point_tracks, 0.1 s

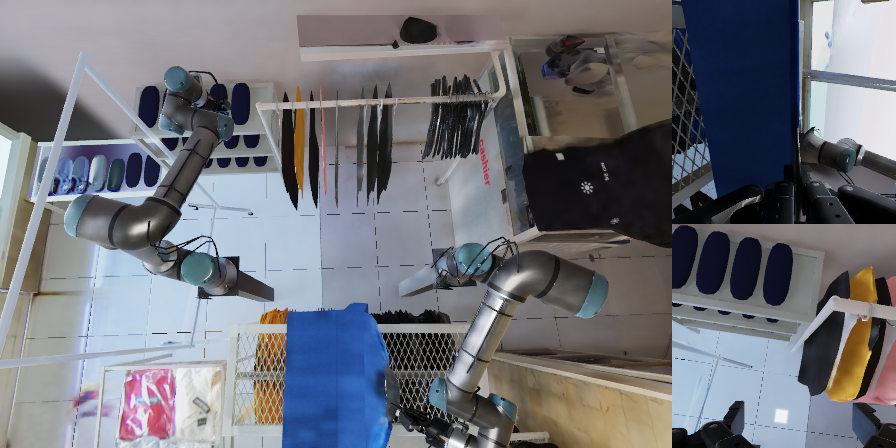R -459 -416 1389, 5 6 100, 98 -19 -4, 88. L 173 547 1078, -79 -20 58, -54 -22 -81, 7. Camera 1492, 0 -26 -96
0: (203.2, 103.1, 1.270)
1: (202.7, 118.3, 1.391)
2: (229.9, 112.6, 1.387)
10: (432.3, 429.5, 1.008)
11: (392.4, 409.0, 1.067)
12: (396.2, 407.3, 1.089)

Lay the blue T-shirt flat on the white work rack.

0: (203.2, 103.2, 1.270)
1: (202.7, 118.3, 1.391)
2: (229.9, 112.6, 1.387)
10: (437.1, 427.5, 1.024)
11: (398.0, 407.1, 1.087)
12: (400.8, 405.9, 1.103)
